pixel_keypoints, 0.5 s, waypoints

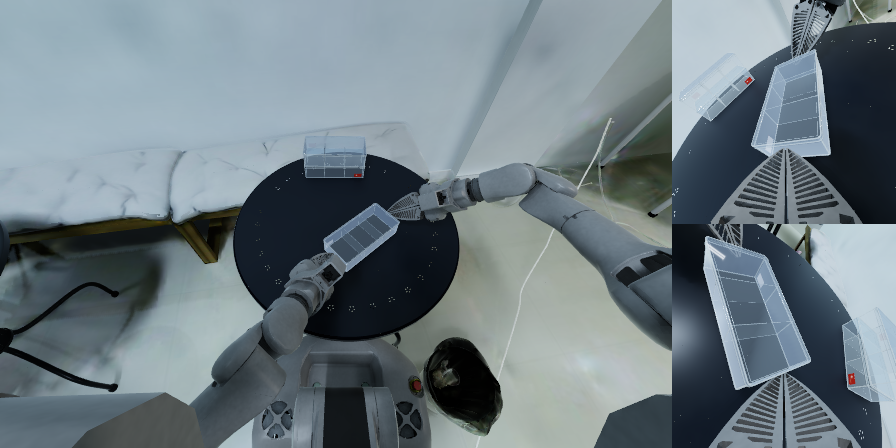R 167 -34 824, -67 19 72, -23 -97 4, 0. L -15 91 736, 25 -26 93, 66 75 3, 0. Base. Head 0 54. Camera 685, 1 -59 -80

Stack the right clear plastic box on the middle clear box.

R591459488555479488554470488 L477567489495543490490535490 B500500501 E500499
